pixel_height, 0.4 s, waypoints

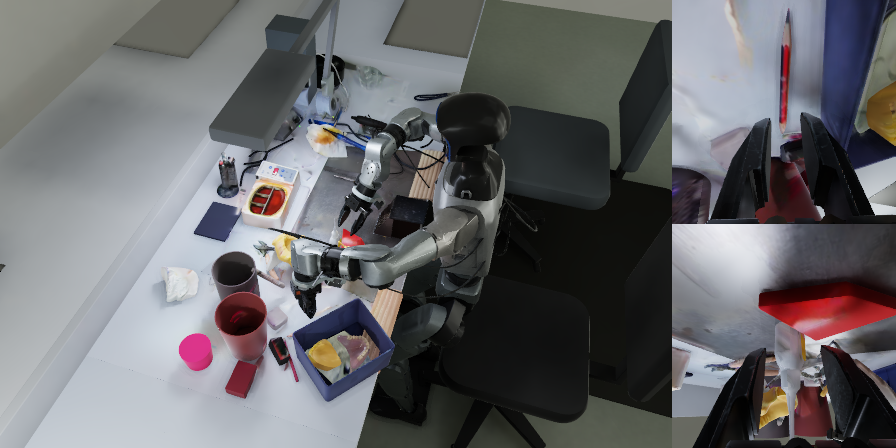R 25 1080 916, -42 83 -38, 67 0 -74, 36. L -68 1070 657, 1 97 -25, 39 -24 -89, 18. Camera 1125, 0 76 65, 100 0 0

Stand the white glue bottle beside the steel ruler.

R335240025497492504508 L307312055500500500499
